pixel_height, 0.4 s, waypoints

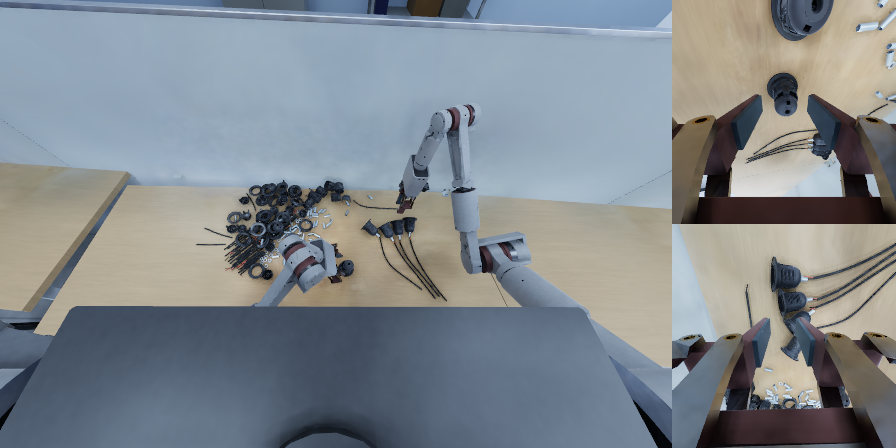R 227 604 417, 0 100 0, -5 0 -100, 30. L 21 665 226, 32 93 20, -13 -17 98, 51. Base. Head 0 60. Camera 744, 1 87 49, 100 -1 0

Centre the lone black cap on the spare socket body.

R399207140500491500506 L338266081499501502501 E500500
